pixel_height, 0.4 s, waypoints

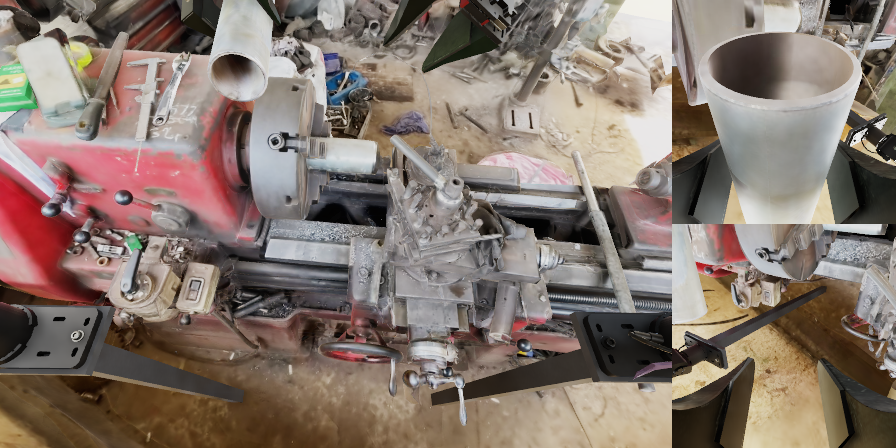R 84 202 352, -51 78 37, 84 55 1, 52. L -113 243 463, 51 84 19, 85 -52 3, 66. Camera 412, 0 85 52, 100 0 0

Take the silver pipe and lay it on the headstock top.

R439095146486501473483 L221044151490503528460
